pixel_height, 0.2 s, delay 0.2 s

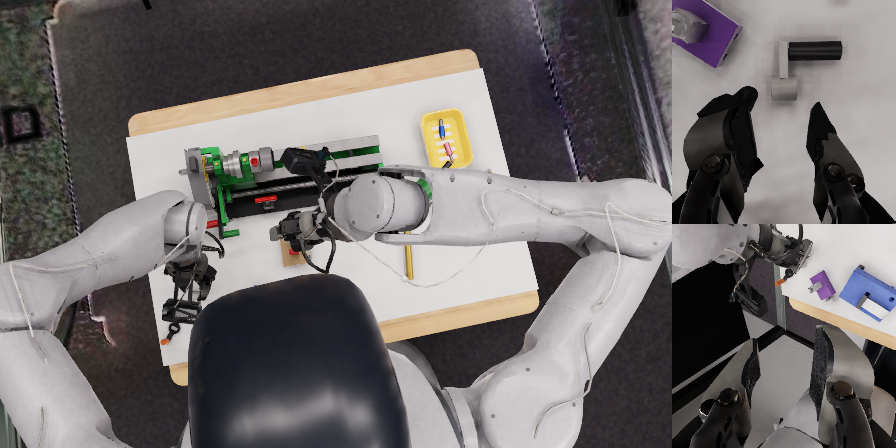R -86 1062 140, -67 74 -7, 74 67 10, 34. L -284 1314 66, -3 91 -42, -99 2 11, 29. Camera 1361, 0 99 15, 100 0 0

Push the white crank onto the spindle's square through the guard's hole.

R282235299500500500499 L195289034500500500501
